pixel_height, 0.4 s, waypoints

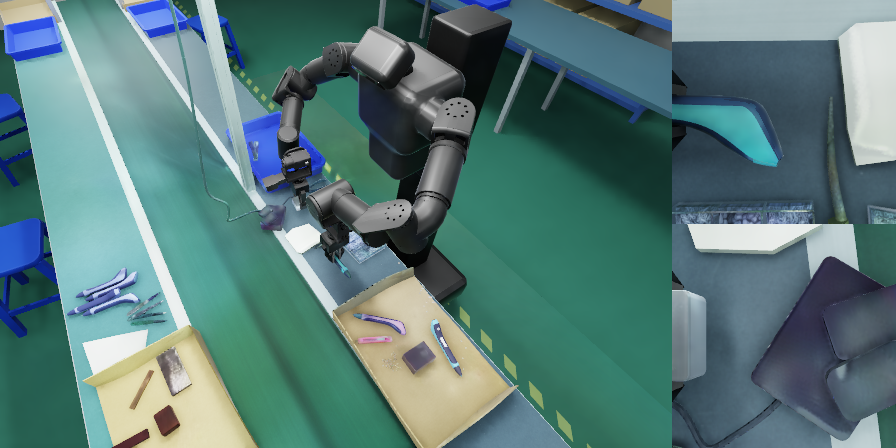R -130 1062 972, 1 100 0, -44 0 90, 53. L 4 1041 704, 0 100 -1, 83 0 56, 20. Camera 1125, 1 78 63, 100 -1 0

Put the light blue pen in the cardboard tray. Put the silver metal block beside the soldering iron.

R300202063500500500487 L335256085500500500486
